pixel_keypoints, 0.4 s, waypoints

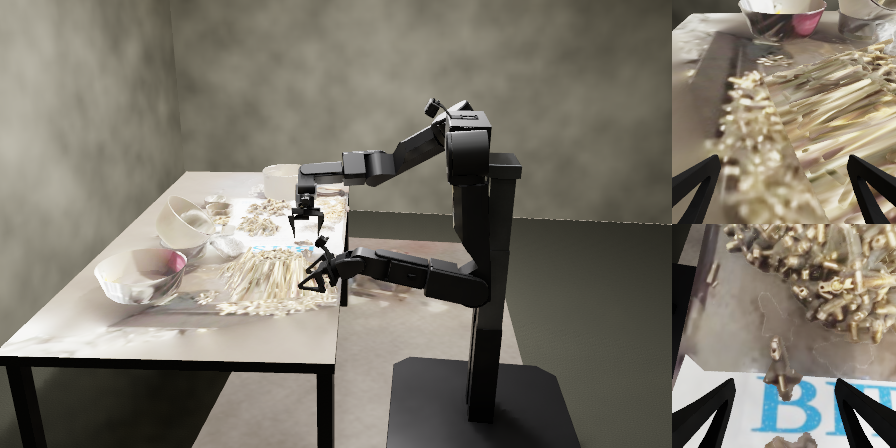R -104 37 2098, 1 96 -28, -100 1 -2, 78. L -86 156 1742, -91 32 28, 16 -34 92, 99. Camera 819, 0 -94 -34

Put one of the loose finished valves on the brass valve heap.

R474481498488530499457531499
